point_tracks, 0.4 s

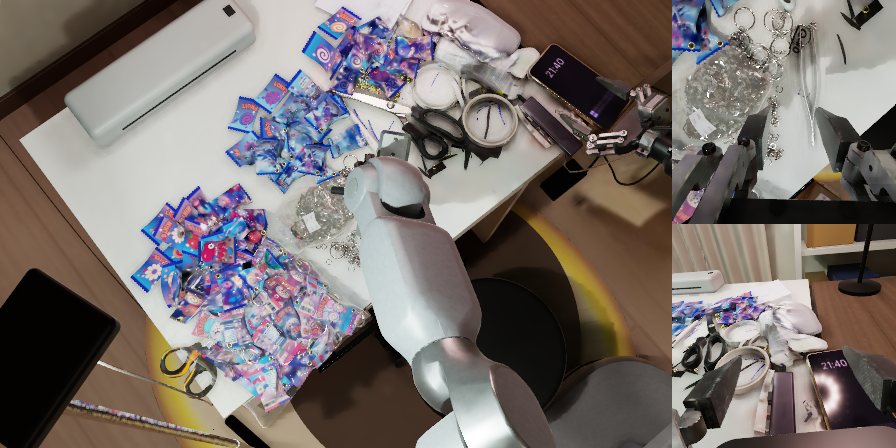R 392 -203 1333, -68 -55 48, 69 -69 19, 88. L 69 -26 1316, 2 2 100, 99 17 -2, 39. Camera 1347, 0 -27 -96
0: (645.0, 135.1, 1.275)
1: (558.9, 120.4, 1.322)
2: (601.9, 75.6, 1.343)
10: (382.6, 204.2, 1.196)
11: (397.9, 210.9, 1.315)
12: (361.3, 204.7, 1.317)

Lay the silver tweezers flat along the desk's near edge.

10: (401.3, 210.1, 1.213)
11: (414.3, 213.0, 1.332)
12: (378.1, 211.7, 1.333)
